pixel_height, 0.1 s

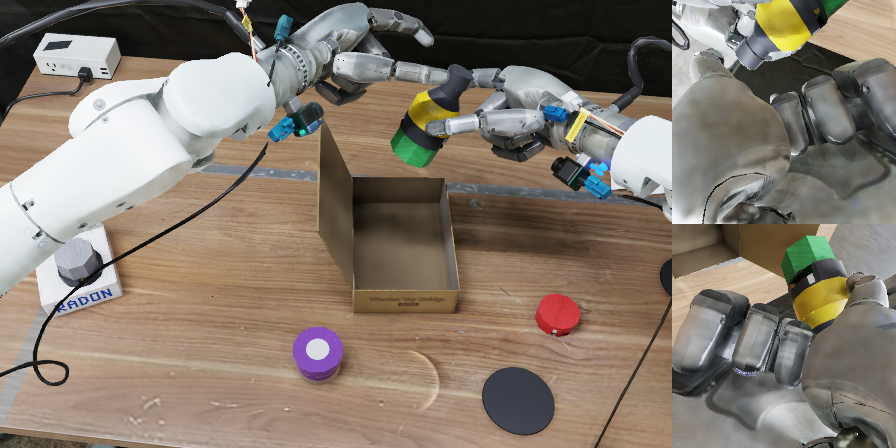R 117 549 566, -89 45 0, -15 -31 -94, 53, tips -47 -135 234, -45 -200 235, -13 -144 130, 6 -146 130, 25 -150 123. L 101 483 583, 89 45 0, -10 20 97, 68, tips -44 125 238, -44 204 237, -12 143 138, 9 144 134, 28 149 125. Camera 849, 0 80 60, 100 0 0

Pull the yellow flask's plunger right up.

R438120300500500500457t500500500 L434068363500500500503t500500500i500500500r500500500
